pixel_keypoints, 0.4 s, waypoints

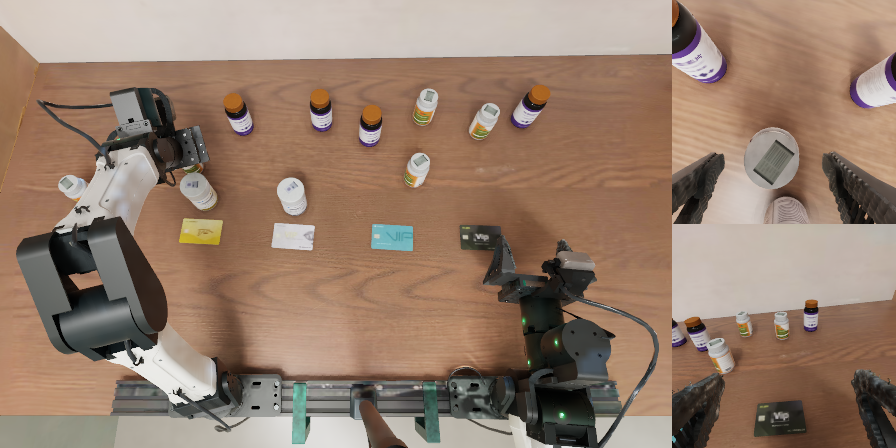R 318 36 633, 9 -89 45, 99 11 2, 94. L -318 -150 797, -12 -22 97, 97 -25 6, 70. Camera 788, -2 -33 -94

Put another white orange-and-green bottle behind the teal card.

L329394514366382511326396512
